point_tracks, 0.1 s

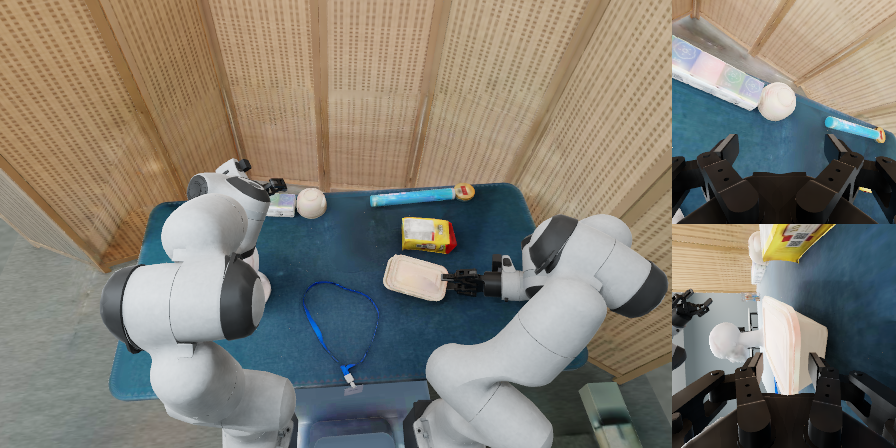R 342 178 1255, -94 -1 33, 26 59 76, 46. L -188 -84 1203, 36 -3 93, 82 -46 -34, 85. Camera 1198, -1 -57 -82
0: (488.6, 284.1, 1.215)
1: (446.4, 276.5, 1.230)
2: (447.5, 286.8, 1.280)
10: (249.5, 193.9, 1.092)
11: (286.2, 186.7, 1.186)
12: (258.7, 203.8, 1.221)

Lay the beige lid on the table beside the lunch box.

0: (492.1, 286.3, 1.205)
1: (449.9, 281.0, 1.240)
2: (450.5, 285.1, 1.259)
